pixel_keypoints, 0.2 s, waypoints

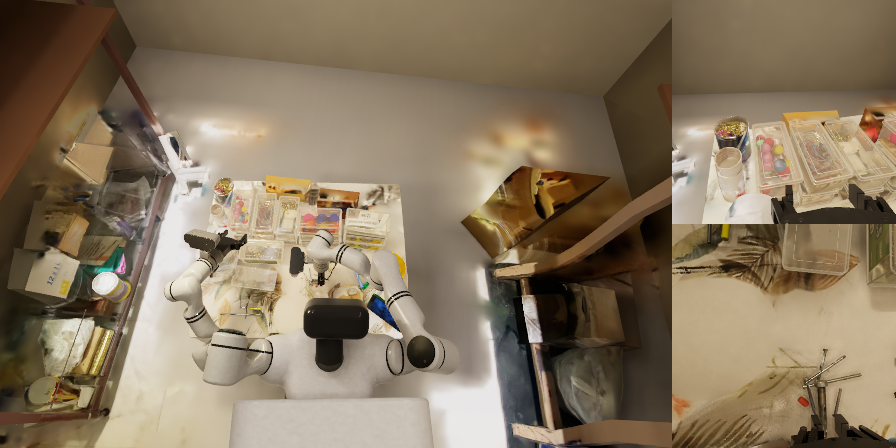R -55 203 1394, -3 45 89, 0 -89 45, 21. L -348 41 1271, 21 -42 88, 97 21 -13, 64. Camera 1365, 2 -46 -89

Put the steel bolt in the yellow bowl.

R485565504485587506486575502
